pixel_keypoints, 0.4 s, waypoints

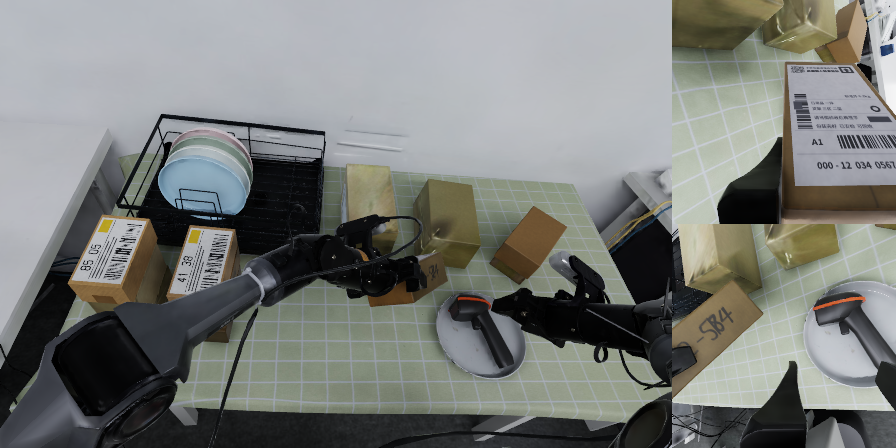R 297 152 667, -44 12 89, 80 49 34, 70. L 107 101 682, 62 28 73, 78 -20 -59, 79. Camera 765, 11 -61 -79

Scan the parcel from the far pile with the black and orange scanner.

R743656542662662545708657538 L513591510559615547530596508
